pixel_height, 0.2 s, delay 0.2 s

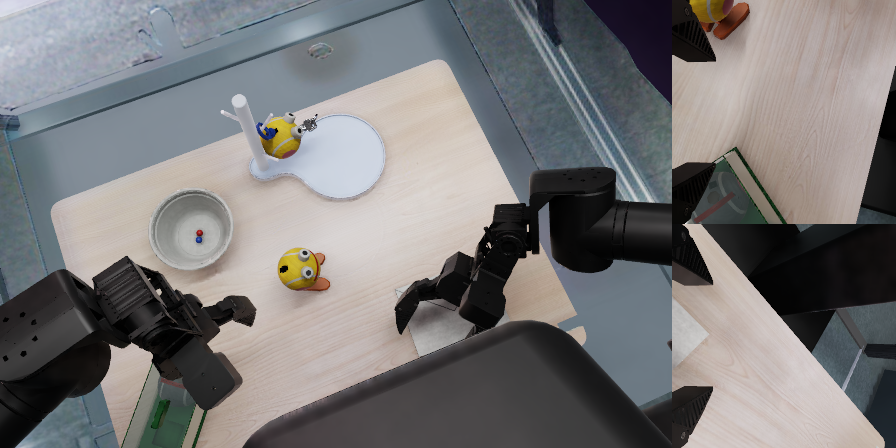R 150 858 16, -30 74 -59, -89 0 45, 92. L -170 781 21, 17 99 -5, -76 10 -64, 91. Camera 904, 0 97 25, 100 0 0

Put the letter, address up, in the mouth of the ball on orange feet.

R427345046500500500499 L243318120495466495501
